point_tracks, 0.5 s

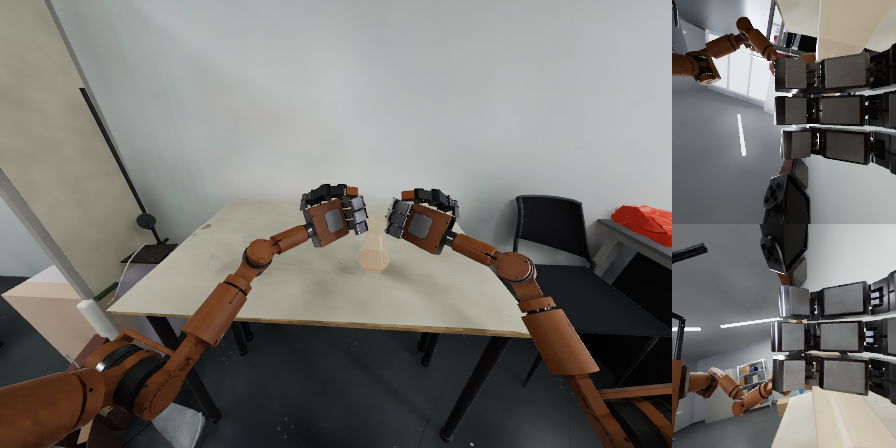R 166 -68 621, -64 -27 -72, 75 -44 -50, 0, tips -139 -63 118, -97 -60 100, -71 -82 99, -49 -106 87. L 71 -75 623, 54 -18 -82, 79 43 43, 0, tips -137 72 115, -97 67 101, -69 87 99, -44 108 89. Camera 530, 0 -87 -50
0: (414.4, 212.6, 0.708)
1: (394.0, 201.0, 0.626)
2: (400.4, 197.3, 0.616)
3: (-0.139, -0.063, 0.118)
4: (-0.097, -0.060, 0.100)
5: (-0.071, -0.082, 0.099)
6: (-0.049, -0.106, 0.087)
10: (337.9, 207.1, 0.722)
11: (364.7, 198.2, 0.627)
12: (359.3, 194.6, 0.619)
13: (-0.137, 0.072, 0.115)
14: (-0.097, 0.067, 0.101)
15: (-0.069, 0.087, 0.099)
16: (-0.044, 0.108, 0.089)

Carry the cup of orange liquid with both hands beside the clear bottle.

0: (416.4, 201.3, 0.690)
1: (395.6, 188.1, 0.608)
2: (402.3, 184.2, 0.598)
5: (-0.071, -0.082, 0.098)
10: (337.9, 195.8, 0.704)
11: (365.6, 185.8, 0.609)
12: (360.1, 181.9, 0.601)
14: (-0.097, 0.067, 0.100)
15: (-0.069, 0.088, 0.099)
16: (-0.044, 0.108, 0.088)
